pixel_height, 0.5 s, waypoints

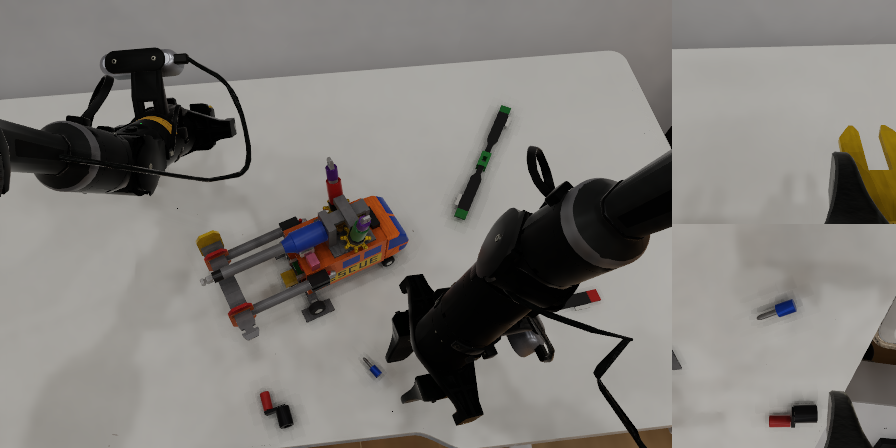R 74 610 185, -34 94 -11, 30 0 -95, 38. L -181 592 513, 14 61 78, 99 -15 -5, 30. Camera 718, 0 86 51, 100 0 0

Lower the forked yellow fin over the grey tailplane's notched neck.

R408374108500500500501 L215169158433481477489
